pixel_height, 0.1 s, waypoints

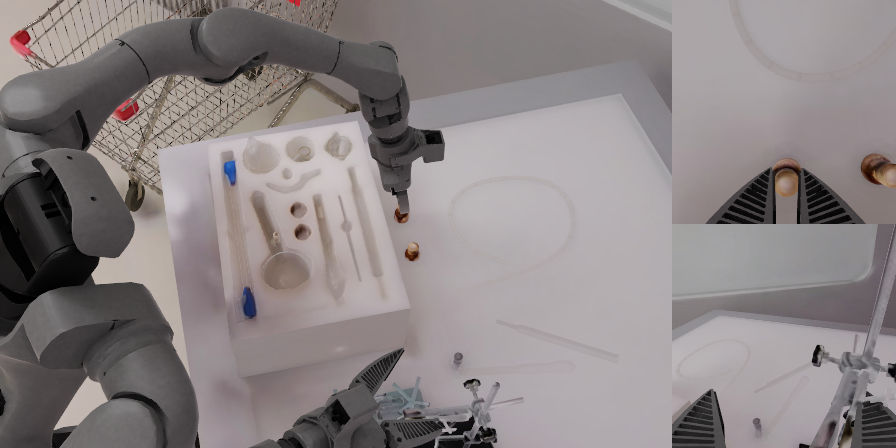R 133 1079 412, 77 36 53, 56 2 -83, 119. L 142 1288 897, 17 99 2, 13 0 -99, 20. Camera 1336, 0 84 55, 100 0 0

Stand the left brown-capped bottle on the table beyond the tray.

L403205042501501500488
